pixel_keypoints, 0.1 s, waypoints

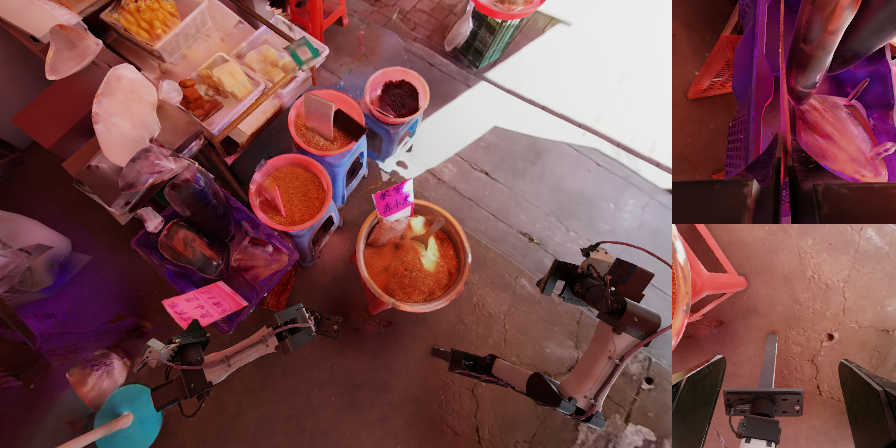R 630 180 861, 13 -18 98, 96 26 -8, 87. L -418 292 883, -56 -59 58, 52 -80 -31, 2. Camera 1671, 0 -29 -96

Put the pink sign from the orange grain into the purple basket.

R747621500 L374694545364642546362646543
